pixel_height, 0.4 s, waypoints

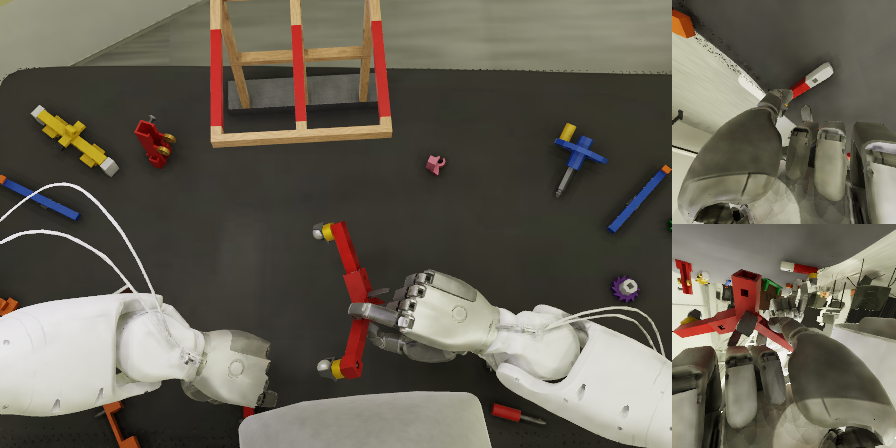R 32 861 159, -84 53 11, 38 72 -58, 11, tips -44 -82 193, -43 -99 194, -28 -73 100, -8 -77 94, 10 -85 84. L -127 968 82, 0 100 0, 100 0 8, 26, tips -49 75 194, -47 109 192, -28 77 99, -7 79 94, 11 85 83. Camera 1015, 0 95 32, 100 0 0

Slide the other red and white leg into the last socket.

R361323153500500500489t500500500i500500500 L246392036500500500502i500499500
